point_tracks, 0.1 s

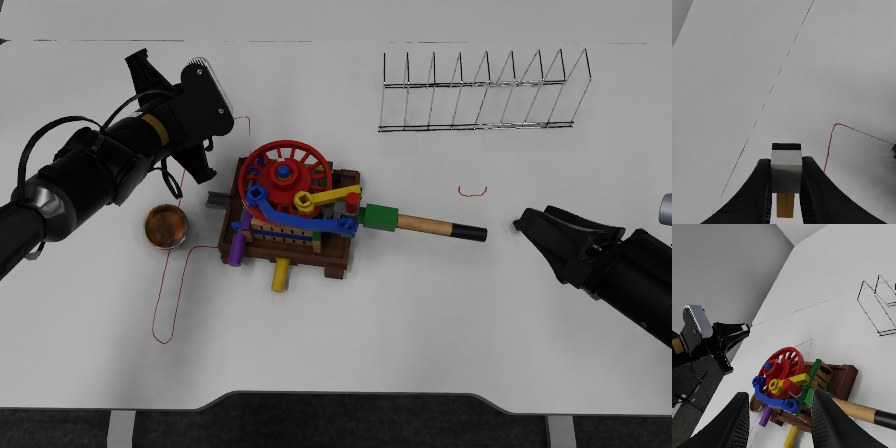R 200 -2 614, -64 -55 54, 65 -2 76, 33. L -173 -155 806, 23 -45 86, 42 85 33, 14. Camera 853, -1 -42 -91
0: (659.3, 298.7, 0.550)
1: (533.6, 221.9, 0.594)
2: (556.4, 221.0, 0.634)
10: (152.9, 131.7, 0.702)
11: (204.8, 112.7, 0.812)
12: (191.4, 87.8, 0.800)

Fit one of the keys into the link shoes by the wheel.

0: (659.1, 298.8, 0.550)
1: (533.3, 222.1, 0.594)
2: (556.3, 221.1, 0.635)
10: (165.5, 140.8, 0.690)
11: (227.9, 103.9, 0.783)
12: (218.6, 89.6, 0.777)
